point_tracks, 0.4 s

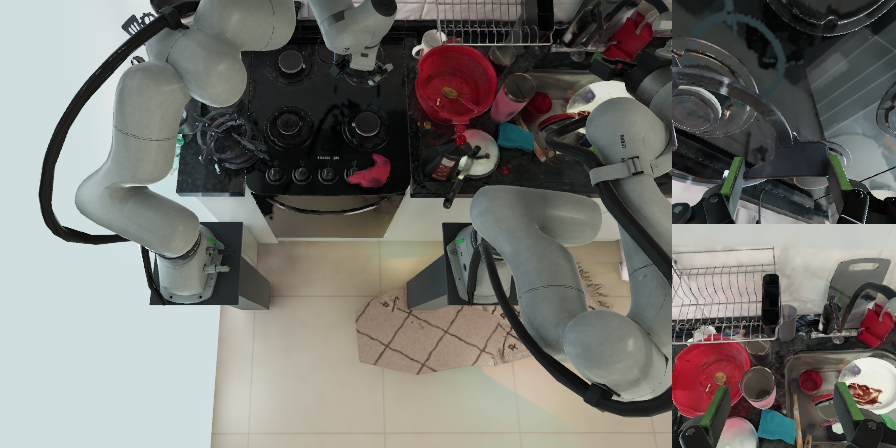R 615 -369 924, -1 -66 75, 100 1 2, 90. L 25 -482 1281, -24 6 97, -68 70 -21, 75. Camera 1227, 1 -27 -96
0: (646.1, 78.4, 0.834)
1: (590.6, 56.2, 0.923)
2: (640.2, 56.9, 0.925)
10: (355.7, 47.8, 1.165)
11: (333.7, 75.8, 1.271)
12: (354.7, 56.4, 1.291)

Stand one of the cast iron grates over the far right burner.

10: (361.6, 52.1, 1.228)
11: (344.2, 72.9, 1.339)
12: (356.0, 62.7, 1.350)
